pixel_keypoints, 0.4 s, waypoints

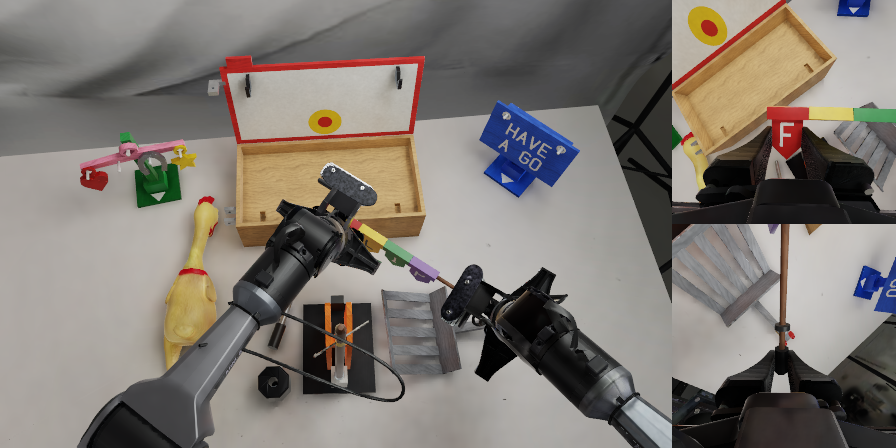R 248 142 750, 21 16 97, 54 -84 2, 15. L 2 15 797, 17 -1 98, 83 54 -14, 35. Camera 899, 0 -43 -90

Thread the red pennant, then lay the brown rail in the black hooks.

R677644497660648500668630499 L503534490525537493515525488
